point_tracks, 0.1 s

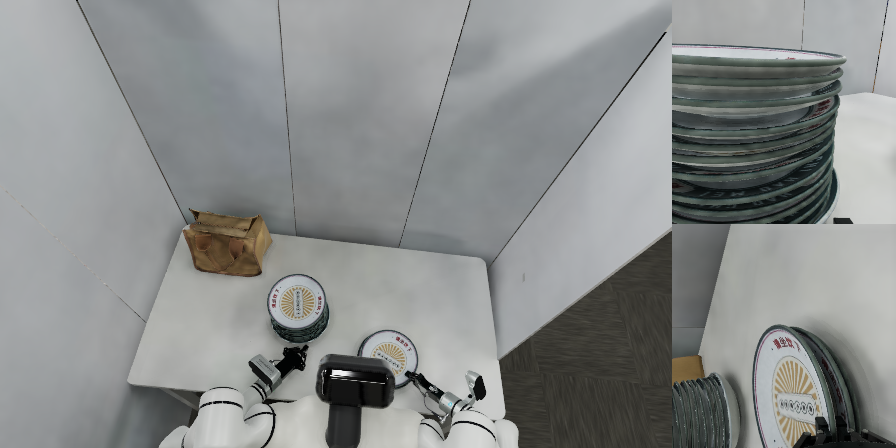R 231 479 1283, -60 -22 77, 36 78 51, 9. L -101 411 1344, 61 -41 69, 76 55 -35, 0. Camera 1387, 2 -54 -84
0: (439.5, 396.8, 1.190)
1: (408.0, 373.2, 1.275)
2: (410.5, 378.6, 1.290)
10: (279.9, 372.3, 1.262)
11: (307.6, 350.4, 1.340)
12: (303.1, 346.5, 1.347)

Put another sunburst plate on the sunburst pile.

0: (438.9, 397.4, 1.189)
1: (406.6, 372.9, 1.271)
2: (410.2, 380.8, 1.292)
10: (279.8, 372.3, 1.262)
11: (307.5, 350.4, 1.340)
12: (303.0, 346.5, 1.347)
